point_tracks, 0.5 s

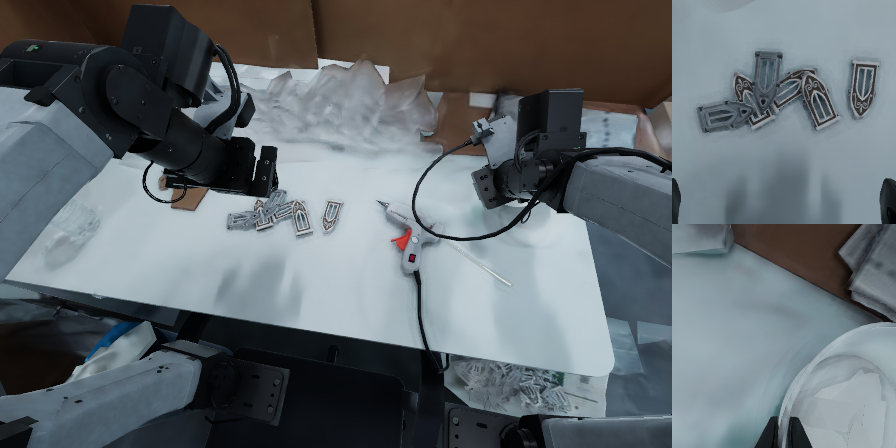R 287 -81 556, 15 -12 98, 91 -37 -19, 6. L -141 -66 452, 15 12 98, 98 12 -16, 98. Camera 556, -9 -44 -89
0: (521.9, 178.4, 0.439)
1: (485.3, 182.9, 0.559)
2: (499.5, 177.2, 0.554)
10: (191.3, 151.1, 0.334)
11: (278.7, 183.5, 0.442)
12: (204.9, 176.2, 0.461)

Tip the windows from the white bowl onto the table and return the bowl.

0: (519.4, 189.4, 0.457)
1: (488.2, 193.9, 0.577)
2: (498.7, 189.5, 0.573)
10: (218.0, 157.5, 0.354)
11: (294.2, 191.1, 0.462)
12: (222.4, 183.9, 0.480)
